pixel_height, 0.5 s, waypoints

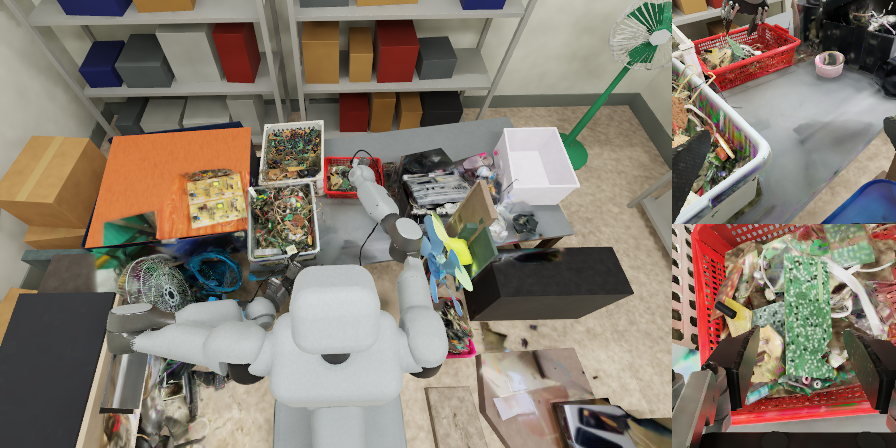R 49 1279 1004, -14 80 59, 94 29 -16, 55. L -97 1176 543, 49 35 80, 85 0 -52, 99. Camera 1408, -1 86 51, 100 1 0

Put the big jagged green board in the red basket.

R348174160498494486501 L312258232500500500501
